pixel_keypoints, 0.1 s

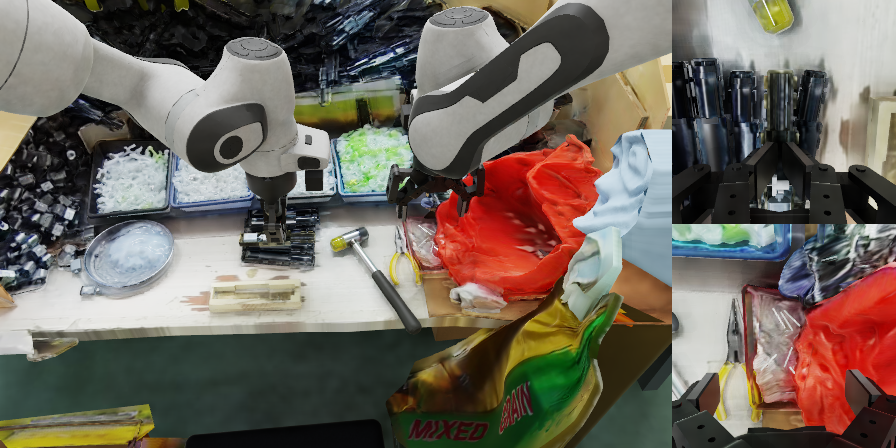R 153 -18 899, 3 69 73, 100 -8 4, 85. L -94 12 924, 2 69 72, 1 72 -69, 12. Camera 727, -2 -69 -72

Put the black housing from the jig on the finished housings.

R603396500 L437429508444522504446499508
